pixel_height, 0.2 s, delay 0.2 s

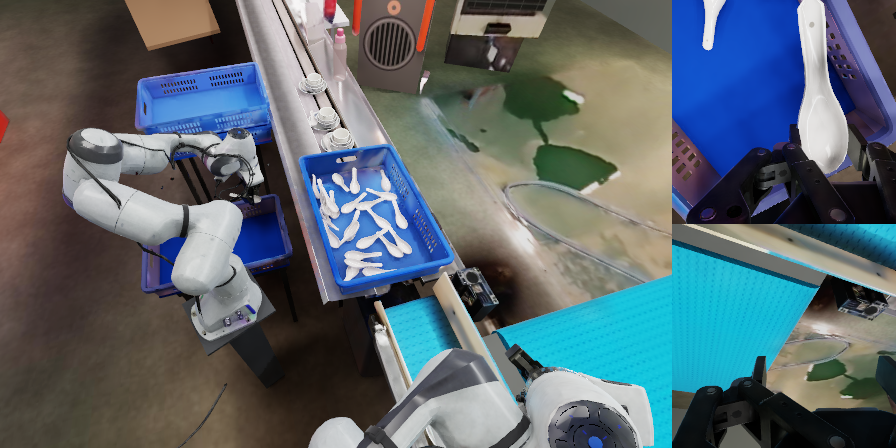R 370 646 127, 42 85 31, -59 0 80, 88. L -333 1078 906, -5 100 0, 27 1 96, 41. Camera 1051, 0 81 59, 100 0 0

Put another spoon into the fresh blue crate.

L260176087500502502460
